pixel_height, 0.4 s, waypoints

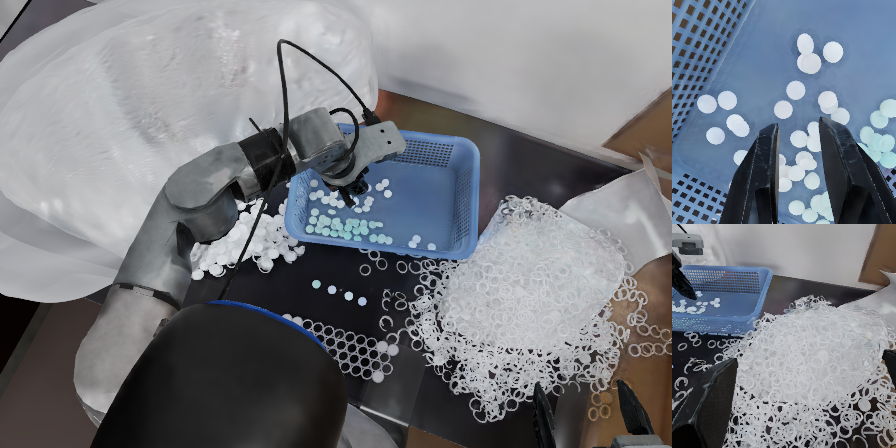R 263 574 10, -2 28 96, 100 1 2, 82. L 31 713 312, 28 95 10, 43 -3 -90, 19. Camera 753, 0 94 33, 100 0 0

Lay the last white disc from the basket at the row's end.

R581390180500500500500 L355185016502498502499
